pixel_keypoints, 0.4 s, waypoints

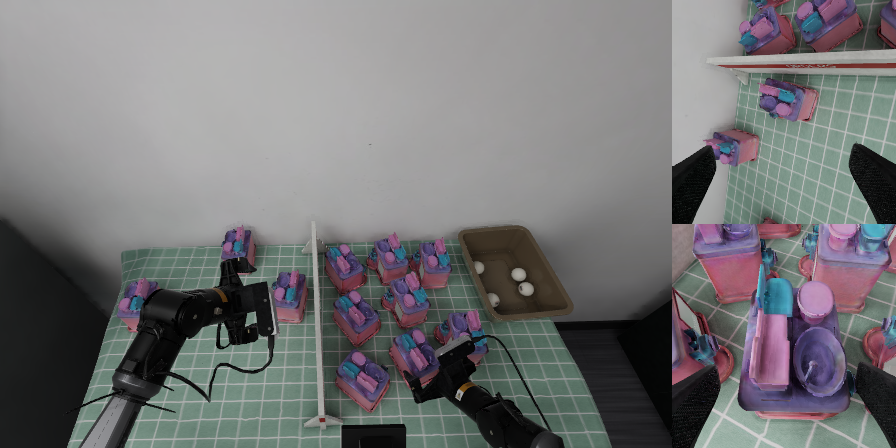R 210 327 810, -33 -6 94, 89 -34 29, 99. L -161 144 686, 25 11 96, 18 97 -15, 99. Camera 919, -1 -66 -75

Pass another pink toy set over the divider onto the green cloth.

R642760414579736425627697429 L384619502423657501414562502
